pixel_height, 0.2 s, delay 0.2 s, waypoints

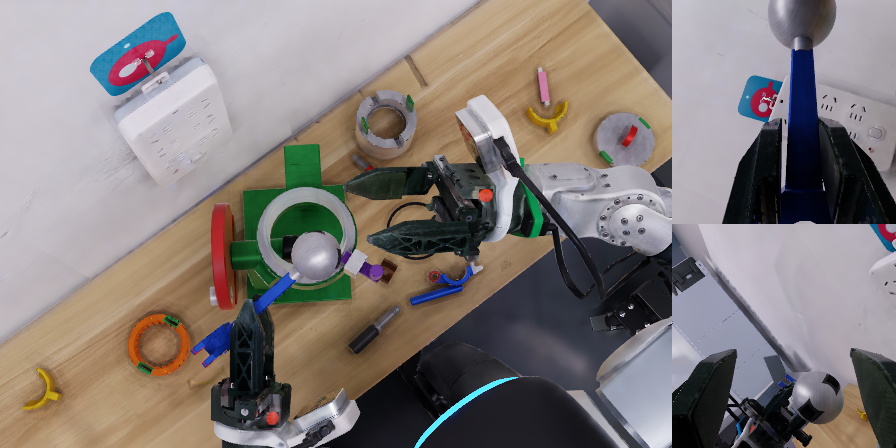R 29 676 155, -96 -27 -11, -26 63 73, 62. L -68 750 82, 5 -30 95, 18 94 28, 17. Camera 1050, 0 98 21, 100 0 0

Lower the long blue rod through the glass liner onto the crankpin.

R373209372500501499499 L264288330519498514486
